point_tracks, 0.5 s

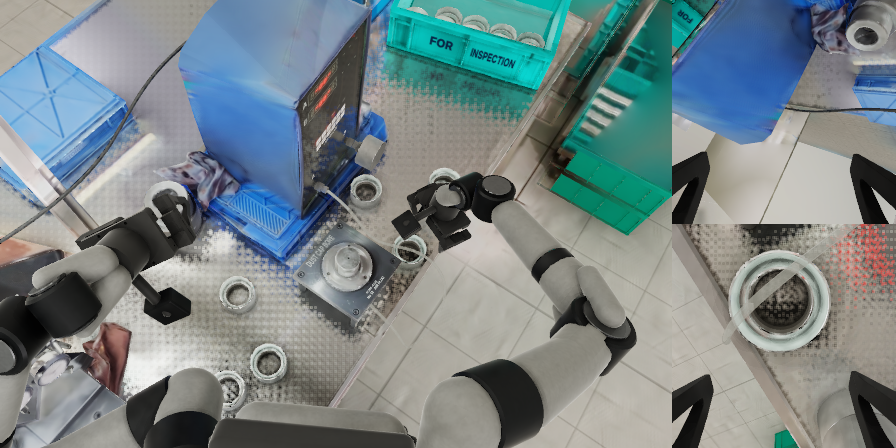R 195 15 1161, -13 51 85, -50 -78 39, 88. L -239 -8 747, 9 -42 90, -88 38 27, 89. Camera 1115, 1 -44 -90
0: (448.2, 199.7, 1.059)
1: (445.6, 252.4, 1.140)
2: (416.1, 211.2, 1.182)
10: (115.1, 262.1, 0.639)
11: (123.4, 233.7, 0.762)
12: (188.8, 202.0, 0.733)

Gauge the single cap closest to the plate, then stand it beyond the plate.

0: (443.8, 202.2, 1.064)
1: (445.4, 253.0, 1.147)
2: (412.7, 213.0, 1.187)
